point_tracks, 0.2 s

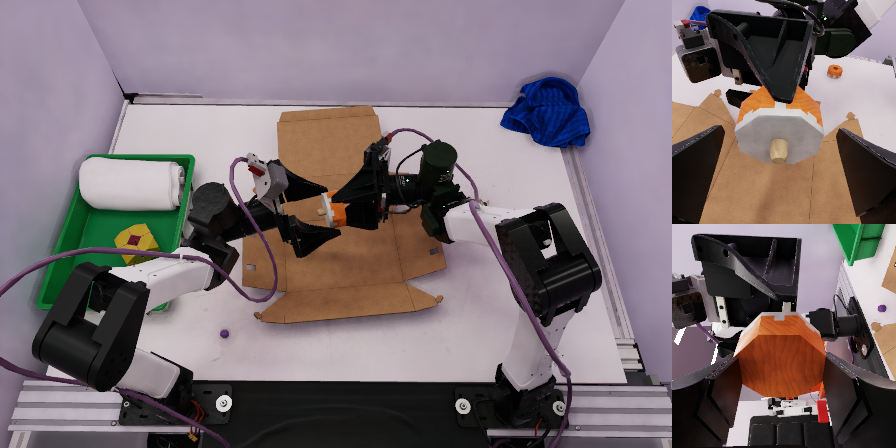R 5 -32 871, -100 2 0, 1 55 83, 62. L -16 -26 863, 96 -28 5, 26 79 -55, 93. Camera 943, 0 -52 -85
0: (405.5, 205.2, 0.871)
1: (338.5, 192.5, 0.837)
2: (338.6, 219.1, 0.905)
10: (261.5, 228.6, 0.856)
11: (335.2, 234.9, 0.831)
12: (319.1, 185.7, 0.894)

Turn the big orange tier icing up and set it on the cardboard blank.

0: (405.6, 204.7, 0.869)
1: (338.4, 198.6, 0.851)
2: (338.4, 212.0, 0.886)
10: (261.7, 228.2, 0.857)
11: (335.3, 234.8, 0.832)
12: (319.3, 185.4, 0.894)
